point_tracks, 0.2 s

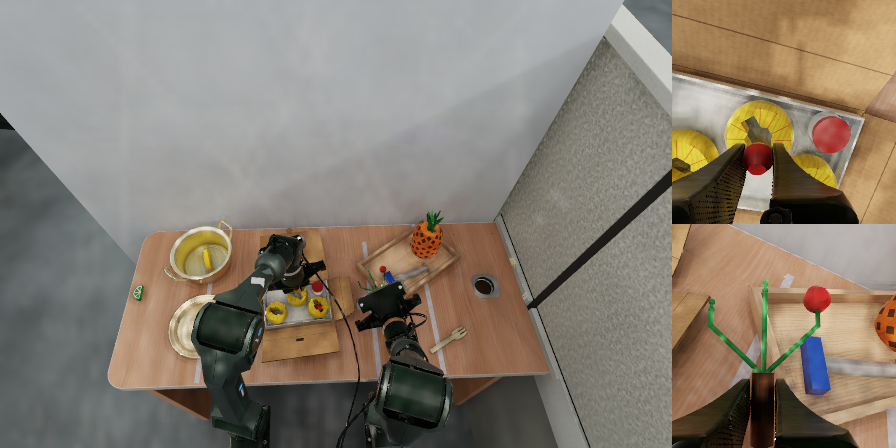R 118 193 1006, -12 -28 95, 91 -42 -1, 14. L -104 166 1016, 3 51 86, 92 -35 18, 17. Camera 1001, 0 -56 -83
0: (393.4, 322.8, 0.892)
1: (375.6, 301.3, 1.007)
2: (387.5, 295.8, 1.006)
10: (290.2, 268.6, 0.913)
11: (302.9, 285.0, 1.020)
12: (289.5, 290.5, 1.013)

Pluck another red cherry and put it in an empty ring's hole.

0: (393.4, 322.8, 0.892)
1: (376.4, 301.0, 1.007)
2: (386.7, 296.2, 1.006)
10: (290.4, 268.7, 0.915)
11: (302.5, 285.9, 1.021)
12: (290.2, 290.8, 1.014)
